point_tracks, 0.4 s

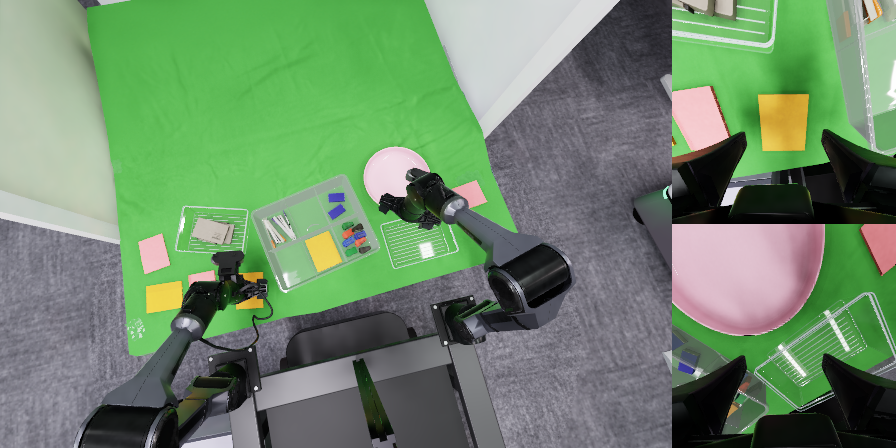R 192 -19 833, 1 23 97, 92 37 -10, 95. L -252 177 815, 0 16 99, 100 -7 1, 95. Camera 884, 0 -22 -97
0: (414.9, 204.6, 0.716)
1: (385.2, 209.5, 0.838)
2: (423.9, 224.7, 0.827)
10: (228.2, 291.7, 0.696)
11: (265.0, 287.2, 0.815)
12: (222.9, 290.4, 0.814)

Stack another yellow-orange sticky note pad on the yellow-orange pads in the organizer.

0: (467.2, 186.0, 0.729)
1: (436.5, 184.7, 0.857)
2: (462.0, 216.8, 0.836)
10: (231.2, 291.1, 0.713)
11: (266.5, 289.8, 0.832)
12: (225.1, 292.8, 0.829)
